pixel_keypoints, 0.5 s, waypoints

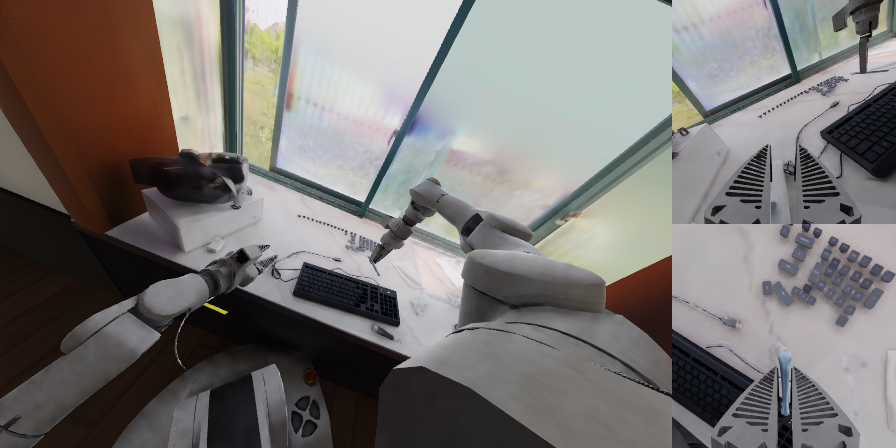R 172 166 854, -44 72 53, 83 10 55, 18. L -230 101 656, 25 -14 96, 64 77 -6, 36. Base. Head -29 44. Camera 653, 31 -75 -59

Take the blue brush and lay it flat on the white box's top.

R523510465500527474504530464 L449571541462551548451532512 B500500500 E500499
